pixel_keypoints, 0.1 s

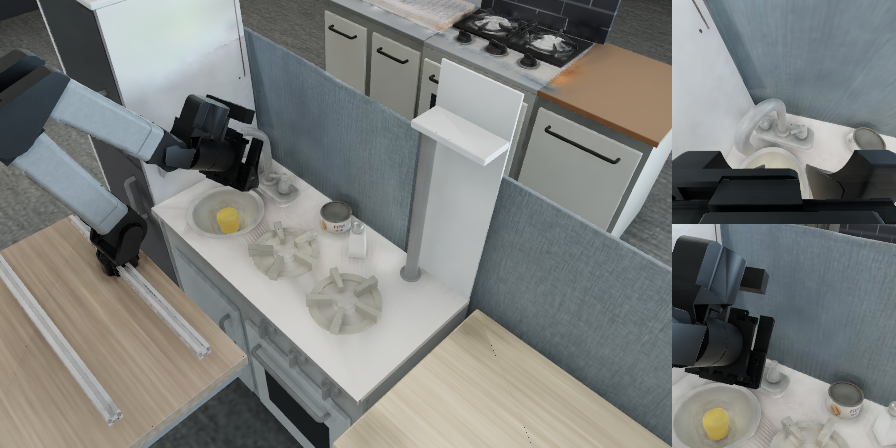R -187 -89 1108, 39 -6 92, 86 37 -35, 62. Camera 796, 0 -71 -70

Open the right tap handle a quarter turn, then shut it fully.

R379431478395424481426457486
